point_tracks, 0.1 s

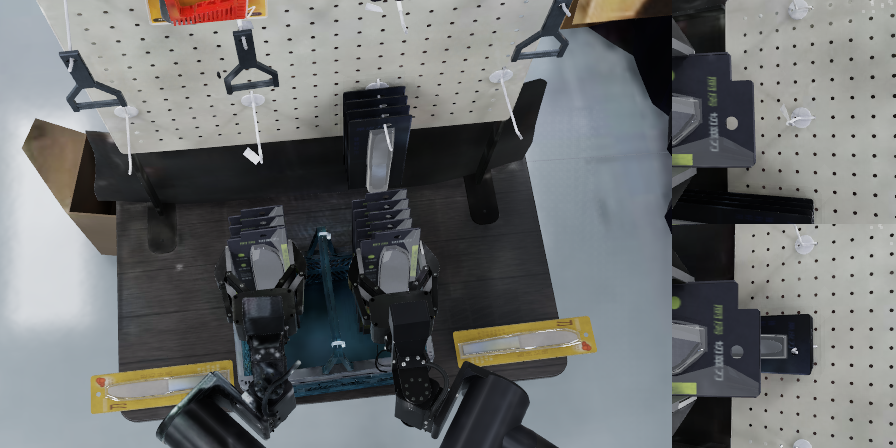R 72 37 1132, -12 -86 50, 99 -12 3, 78. L -104 34 1136, -12 -86 50, 99 -11 5, 78. Camera 1412, 0 -35 -94
0: (403.2, 333.3, 1.072)
1: (353.4, 255.7, 1.130)
2: (425.2, 246.9, 1.133)
10: (266.8, 330.9, 1.076)
11: (295.5, 245.3, 1.138)
12: (223.6, 253.5, 1.133)

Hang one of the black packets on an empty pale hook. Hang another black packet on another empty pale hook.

0: (407.4, 321.6, 1.016)
1: (358.0, 239.4, 1.073)
2: (426.7, 231.2, 1.076)
10: (263.3, 319.7, 1.023)
11: (290.1, 230.0, 1.083)
12: (221.5, 238.0, 1.079)
